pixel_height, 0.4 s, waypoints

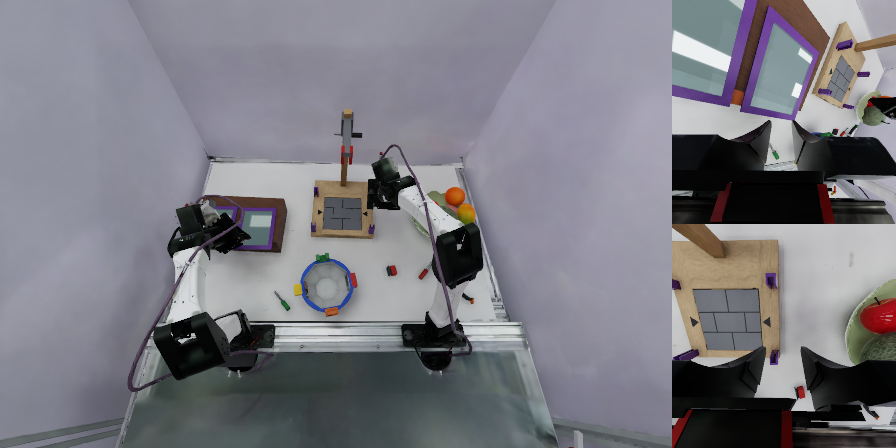R 176 838 562, 1 84 54, 100 1 -3, 60. L -293 812 409, 23 74 64, 79 -53 32, 35. Camera 973, 1 87 50, 100 -2 0

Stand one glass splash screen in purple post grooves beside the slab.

R381205135500500500501 L243247150508482459499
